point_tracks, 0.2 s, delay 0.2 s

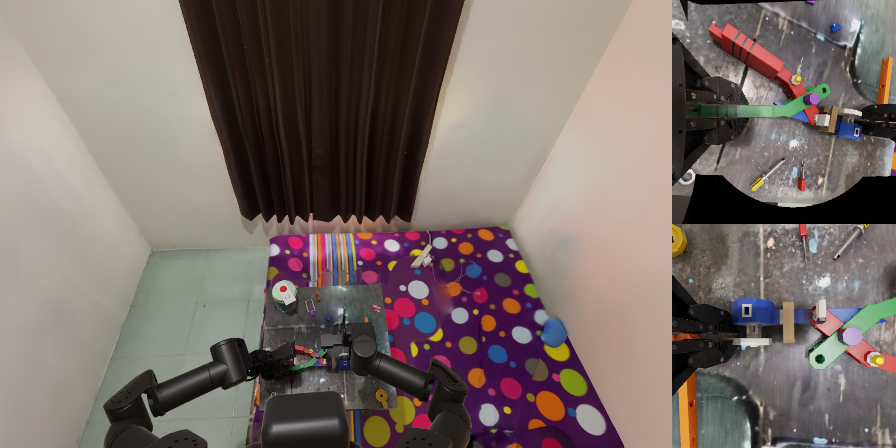R 67 500 1300, -2 64 76, -4 -76 64, 7. L -159 536 1255, 46 44 77, 30 74 -61, 16. Camera 1335, 2 -65 -76
0: (355.6, 343.9, 1.209)
1: (353.9, 359.5, 1.291)
2: (353.4, 352.2, 1.309)
10: (272.8, 366.4, 1.163)
11: (293.7, 375.5, 1.244)
12: (291.6, 365.7, 1.266)

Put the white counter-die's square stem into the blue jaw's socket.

0: (355.6, 346.0, 1.204)
1: (353.8, 360.5, 1.289)
2: (353.4, 355.1, 1.302)
10: (272.8, 366.4, 1.163)
11: (293.2, 373.3, 1.249)
12: (292.0, 367.9, 1.261)
